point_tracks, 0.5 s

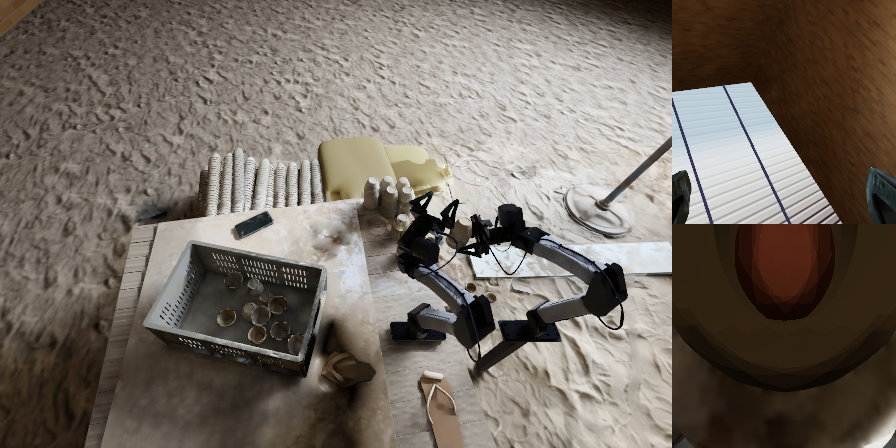R 432 66 1208, -95 21 23, 2 -71 71, 68. L 326 -74 1050, 64 -76 12, -54 -32 78, 97. Camera 1255, 2 -59 -81
0: (494.9, 236.1, 1.180)
1: (461.9, 252.5, 1.177)
2: (456.0, 233.8, 1.239)
10: (418.7, 229.7, 1.035)
11: (428.1, 194.8, 1.096)
12: (458.1, 205.0, 1.004)

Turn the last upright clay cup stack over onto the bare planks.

0: (477.6, 250.2, 1.219)
1: (442.5, 260.2, 1.230)
2: (442.1, 241.3, 1.284)
10: (414.4, 231.8, 1.032)
11: (419.2, 196.1, 1.098)
12: (447.1, 199.2, 0.995)
